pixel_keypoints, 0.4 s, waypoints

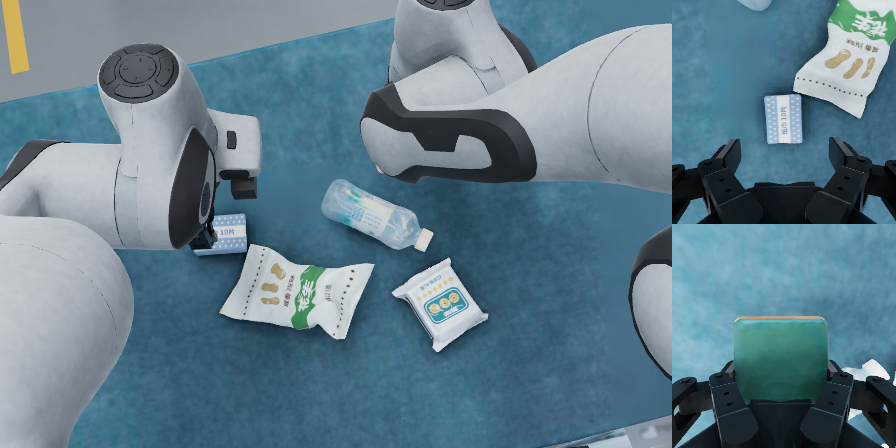R 107 -120 1005, 1 33 94, 41 86 -31, 61. L -164 -23 942, 2 33 94, 5 94 -33, 78. Camera 1010, 0 -32 -95

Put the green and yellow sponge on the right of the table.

R651287535627333525641369538 L360437542377537540376439536
